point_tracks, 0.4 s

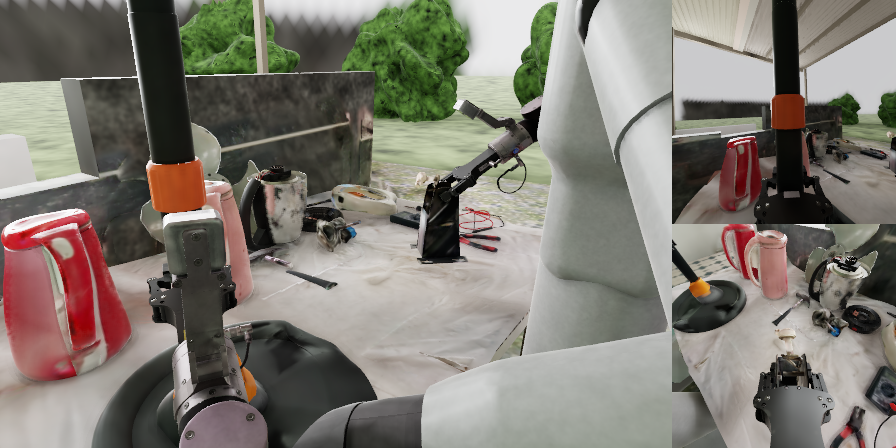R 245 -75 964, -79 58 17, -5 -34 94, 53. L -174 58 509, -37 -48 80, 93 -14 35, 44. Camera 473, -1 -94 -35
0: (489.4, 158.3, 0.944)
1: (449.0, 195.2, 0.930)
2: (439.6, 186.5, 0.998)
10: (202.3, 343.3, 0.414)
11: (217.5, 268.1, 0.520)
12: (161.6, 277.7, 0.498)

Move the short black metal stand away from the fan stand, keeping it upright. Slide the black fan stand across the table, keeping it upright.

0: (502.2, 156.3, 0.973)
1: (459.9, 189.8, 0.980)
2: (455.8, 186.1, 1.012)
10: (227.6, 336.5, 0.424)
11: (213.4, 267.9, 0.521)
12: (196.5, 271.1, 0.513)
